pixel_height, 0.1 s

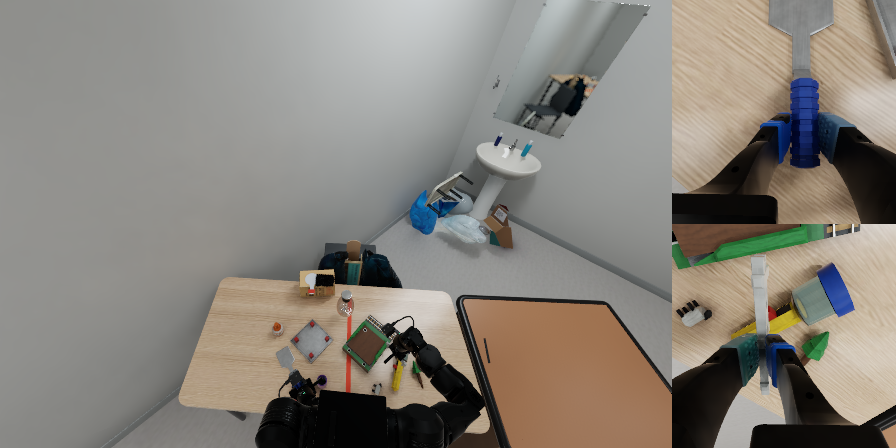R 259 1058 338, 0 100 1, 80 -1 60, 7. L -122 1171 259, -33 78 53, 84 0 54, 20. Camera 1195, 2 72 70, 100 -2 0

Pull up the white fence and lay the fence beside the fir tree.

R406355142498506500493 L298384024500500500481
